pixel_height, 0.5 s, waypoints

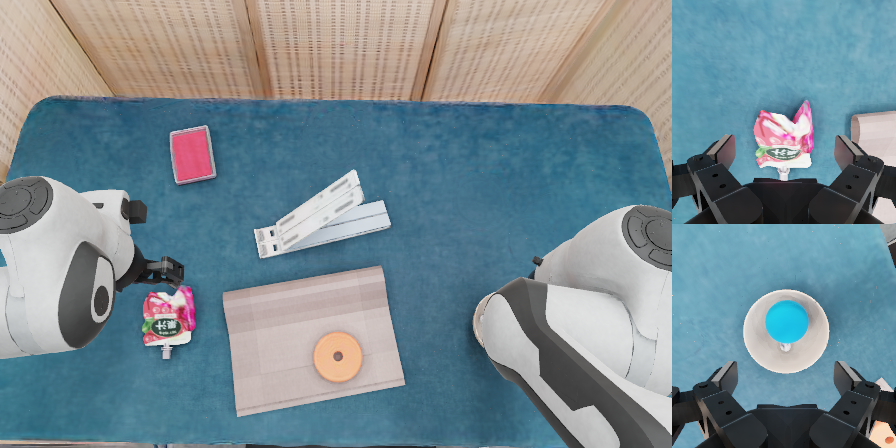R 292 717 142, -1 100 0, -54 -1 -84, 85. L -305 745 188, 2 100 1, 100 -2 7, 85. Camera 866, 0 93 37, 100 -1 0

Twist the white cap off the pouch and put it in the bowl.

R525310153500500500501 L147284121500500500499
